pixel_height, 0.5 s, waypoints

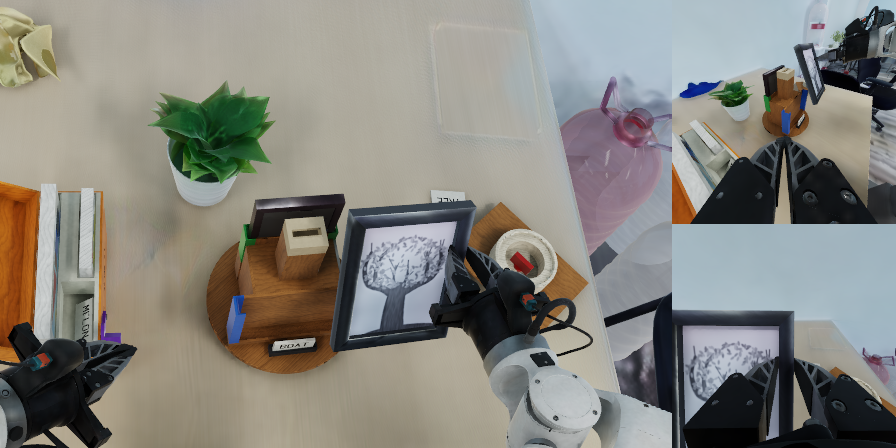R 338 942 471, -22 33 92, 97 6 21, 18. L -56 939 319, 66 50 56, 65 0 -76, 0. Camera 1170, 17 87 47, 98 -19 0

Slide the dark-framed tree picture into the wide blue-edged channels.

R412250301546474516482 L122356230
